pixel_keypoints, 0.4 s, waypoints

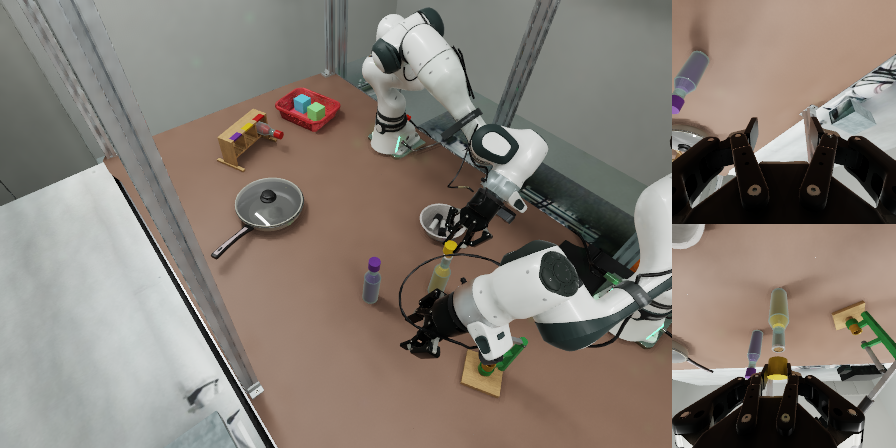R 319 60 1086, -56 79 25, 61 59 -53, 34. L 152 229 831, -49 45 75, -29 72 -63, 59. Camera 1100, 0 -65 -76

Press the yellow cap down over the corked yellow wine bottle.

R643486508613533501617540517 L611638500568685502575640498
